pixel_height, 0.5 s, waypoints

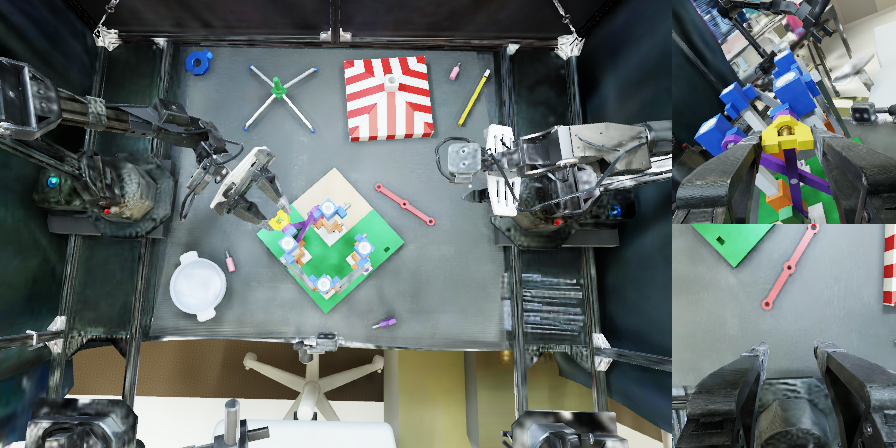R 243 725 204, -33 94 1, 3 -1 100, 33. L -108 713 141, 67 0 -75, -65 49 -58, 37. Camera 935, 0 98 18, 100 0 0

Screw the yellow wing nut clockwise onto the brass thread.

R466186210500500500501 L279218222519500479463
